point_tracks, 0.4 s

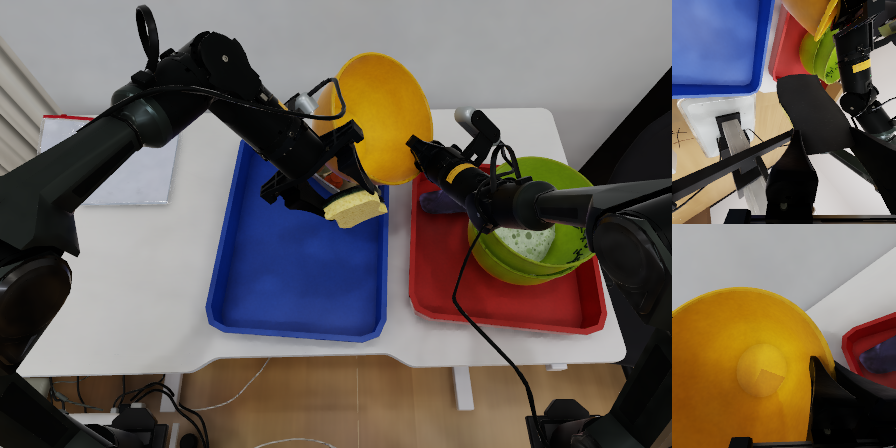R 150 -131 773, -30 -48 83, 73 44 52, 6. L 13 -34 556, 63 53 56, 77 -49 -40, 55. Camera 849, 0 -45 -89
0: (456.5, 176.1, 0.674)
1: (416.1, 145.8, 0.766)
2: (425.6, 153.8, 0.780)
10: (279.9, 136.2, 0.489)
11: (370.0, 182.1, 0.541)
12: (323.8, 212.1, 0.571)

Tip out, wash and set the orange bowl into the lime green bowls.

0: (443.4, 178.3, 0.696)
1: (404.6, 146.3, 0.784)
2: (409.1, 154.2, 0.796)
10: (236.2, 134.2, 0.526)
11: (318.2, 181.2, 0.580)
12: (300.3, 187.3, 0.607)
